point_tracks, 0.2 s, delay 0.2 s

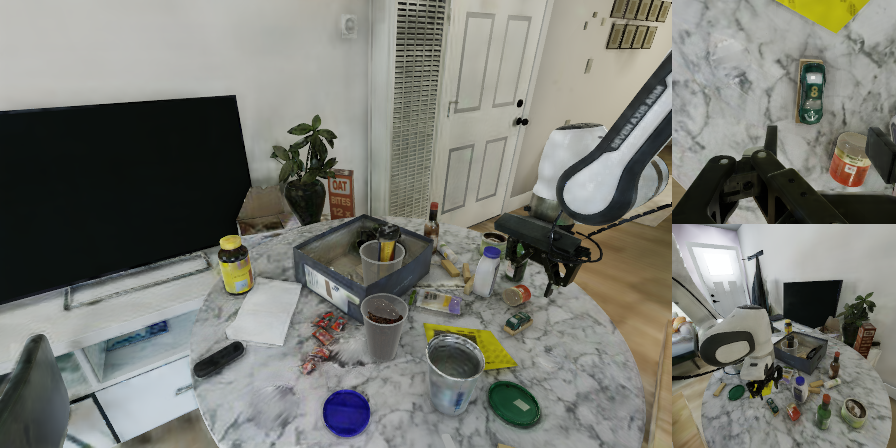R 438 137 721, 3 90 44, -53 -36 77, 67. Camera 579, -3 -90 -44
0: (545.6, 238.1, 0.668)
1: (552.2, 295.5, 0.688)
2: (513.3, 275.8, 0.755)

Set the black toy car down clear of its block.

0: (536.4, 258.1, 0.690)
1: (540.3, 311.7, 0.714)
2: (508.3, 293.7, 0.772)
